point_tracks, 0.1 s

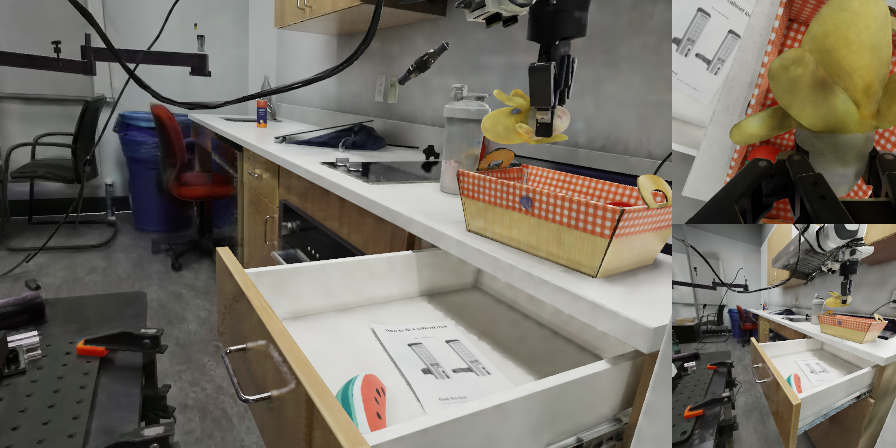R 303 -139 639, 7 94 35, 63 -31 71, 38. Camera 207, 6 -96 -28
0: (556.9, 35.6, 0.597)
1: (542.4, 129.9, 0.618)
2: (554.2, 123.6, 0.659)

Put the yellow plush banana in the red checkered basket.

0: (581.5, 57.7, 0.619)
1: (569.7, 145.5, 0.655)
2: (573.0, 142.9, 0.669)
